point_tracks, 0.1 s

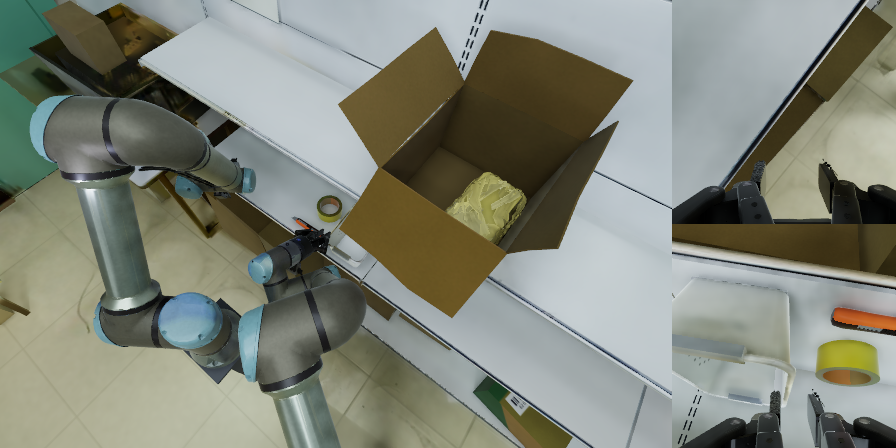R -41 35 1179, 55 -31 78, -81 -40 42, 24. L -406 -128 1277, 4 38 93, 1 93 -38, 47. Camera 1172, 0 -49 -87
0: (302.7, 246.4, 1.086)
1: (329.4, 236.6, 1.170)
2: (319.3, 231.3, 1.188)
10: (216.6, 173.6, 1.166)
11: (227.1, 197.9, 1.265)
12: (229.1, 182.2, 1.290)

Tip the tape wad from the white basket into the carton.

0: (299.5, 246.9, 1.072)
1: (327.0, 236.2, 1.154)
2: (316.7, 230.8, 1.172)
10: (216.6, 173.7, 1.166)
11: (227.2, 198.0, 1.265)
12: (229.1, 182.4, 1.290)
